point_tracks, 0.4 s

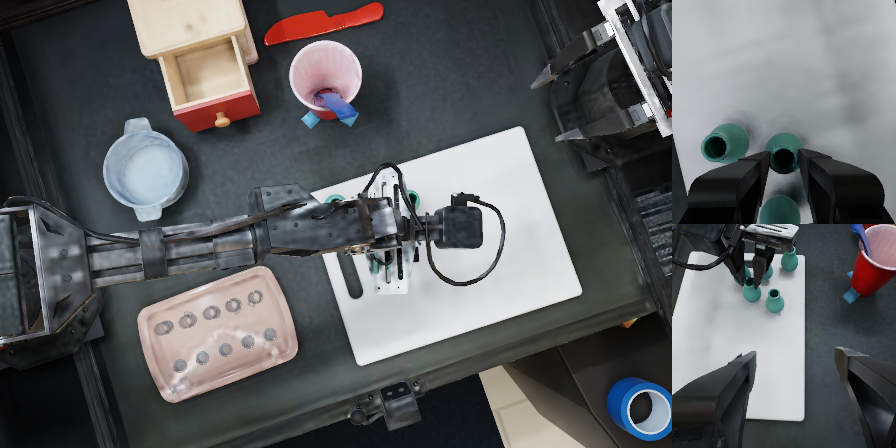R 245 -130 547, -70 35 62, -39 -92 8, 61. L 99 16 690, 37 8 93, 4 99 -10, 22. Camera 753, 0 -9 -100
0: (674.2, 47.6, 0.472)
1: (568.8, 141.3, 0.544)
2: (538.4, 76.5, 0.550)
10: (381.6, 229.9, 0.579)
11: (406.2, 250.2, 0.688)
12: (404.7, 220.5, 0.692)

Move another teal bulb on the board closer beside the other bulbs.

0: (674.3, 47.5, 0.472)
1: (568.9, 141.3, 0.544)
2: (538.5, 76.5, 0.550)
10: (381.5, 229.7, 0.577)
11: (406.2, 246.7, 0.687)
12: (405.0, 223.0, 0.690)
